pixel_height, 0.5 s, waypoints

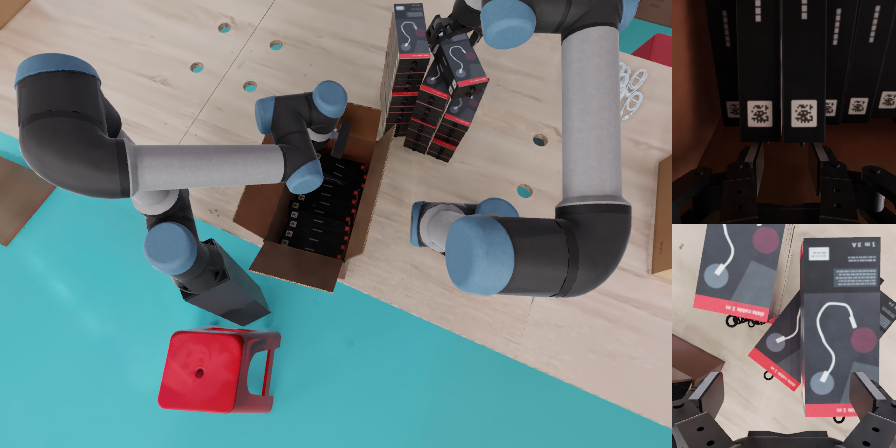R 256 687 678, -5 98 18, 97 1 22, 85. L -90 969 562, -26 96 7, -26 0 -96, 32. Camera 1122, -1 94 35, 100 1 0

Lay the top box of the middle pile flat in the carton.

L307161140500500500540
